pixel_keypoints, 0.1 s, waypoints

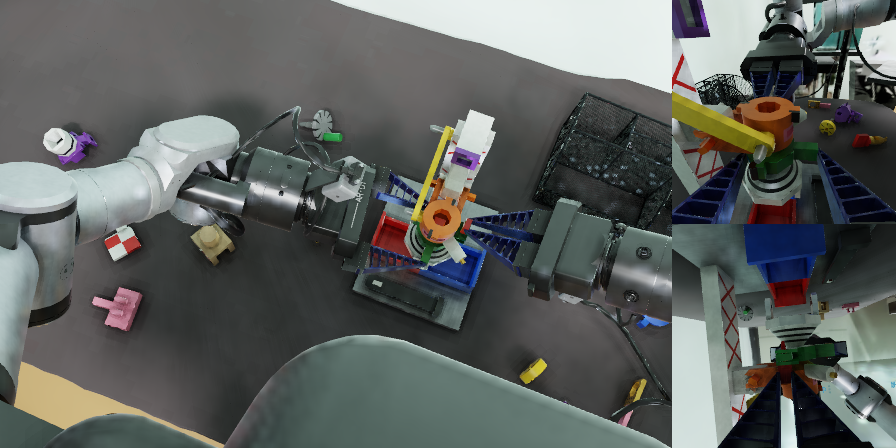R 166 5 795, -83 -23 51, -43 84 -34, 13. L 108 15 811, 96 28 1, -26 91 -32, 70. Camera 892, 0 -33 -95

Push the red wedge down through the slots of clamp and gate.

R737544500643486503631529499 L494477501579575498597463501
